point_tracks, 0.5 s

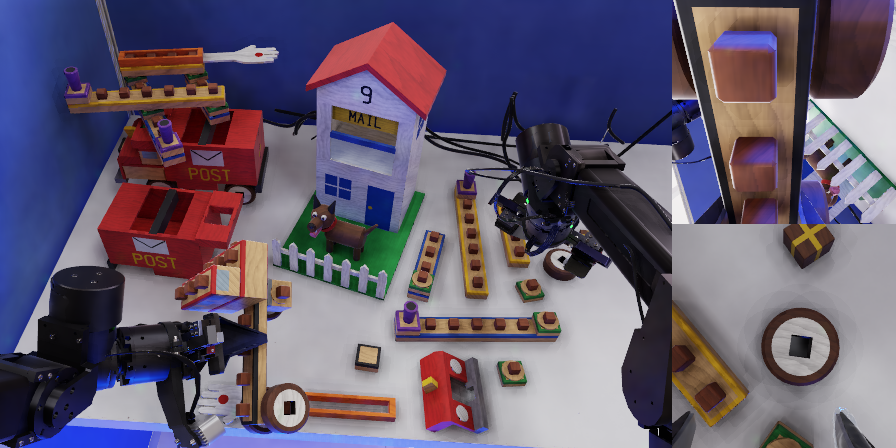R 303 35 843, 28 34 90, 74 52 -43, 65. L -99 131 661, 83 1 56, -54 29 79, 31. Camera 701, 3 -68 -73
0: (551.2, 219.1, 0.735)
1: (521.6, 232.8, 0.861)
2: (574.6, 264.5, 0.825)
10: (140.0, 352.3, 0.594)
11: (239.0, 343.2, 0.681)
12: (258.2, 337.1, 0.641)

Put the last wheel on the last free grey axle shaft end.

0: (558.9, 222.9, 0.747)
1: (537.1, 235.6, 0.872)
2: (586.3, 270.8, 0.830)
10: (140.0, 352.3, 0.594)
11: (244.6, 341.4, 0.669)
12: (252.1, 339.0, 0.653)
